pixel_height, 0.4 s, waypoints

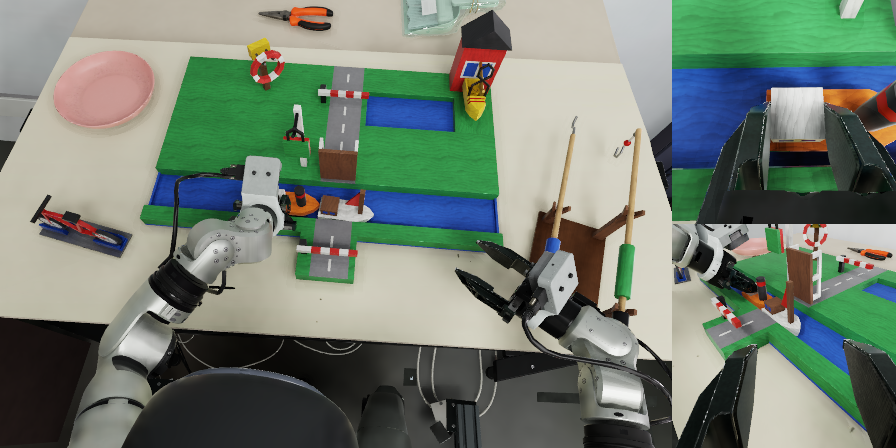R 181 528 191, -75 12 65, 66 3 75, 47. L -101 621 334, 7 68 73, 99 0 -10, 28. Camera 660, 0 91 42, 100 0 0

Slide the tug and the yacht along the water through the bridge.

R515271132502488499501 L317201041500499500497
